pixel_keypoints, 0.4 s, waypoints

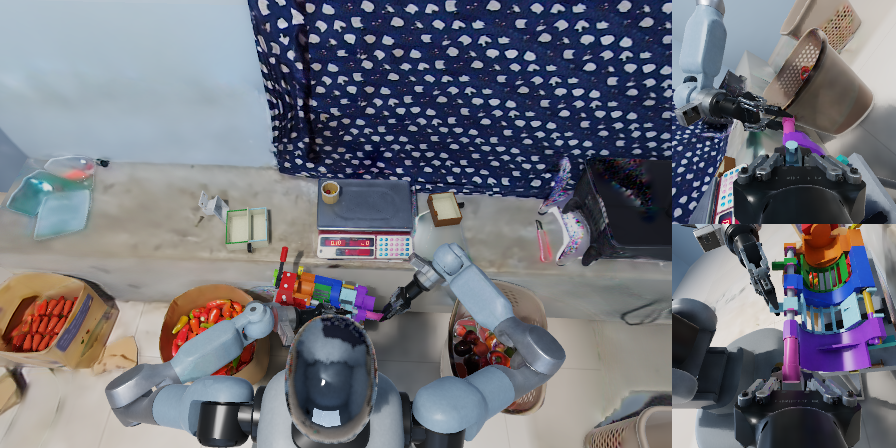R 149 304 1313, -66 68 33, 4 -41 91, 25. L 41 290 1284, 91 3 41, -24 86 45, 18. Camera 1334, 0 -52 -85

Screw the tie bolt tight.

R571605500546647494545629506 L478639500511640498514630502
